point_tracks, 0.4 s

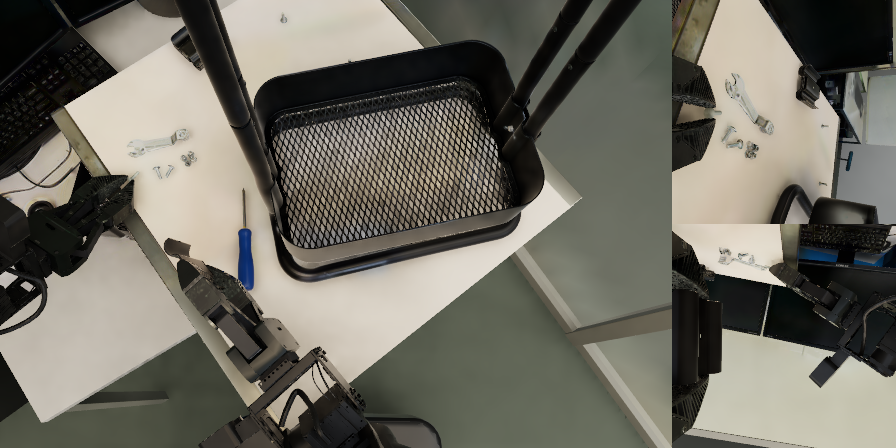R -175 44 669, -65 -72 22, -15 -16 -98, 70. L -324 -61 843, 49 -63 61, 85 51 -15, 12. Camera 806, 0 -29 -96
0: (253.9, 335.6, 0.642)
1: (207.1, 263.4, 0.713)
2: (177.0, 256.3, 0.625)
10: (64.7, 234.1, 0.771)
11: (134.1, 189.5, 0.841)
12: (118.0, 179.2, 0.846)

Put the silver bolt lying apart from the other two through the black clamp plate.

0: (248.0, 326.4, 0.646)
1: (200.5, 255.0, 0.711)
2: (173.3, 248.0, 0.634)
10: (55.7, 239.7, 0.744)
11: (126.0, 190.7, 0.813)
12: (115.6, 183.8, 0.816)
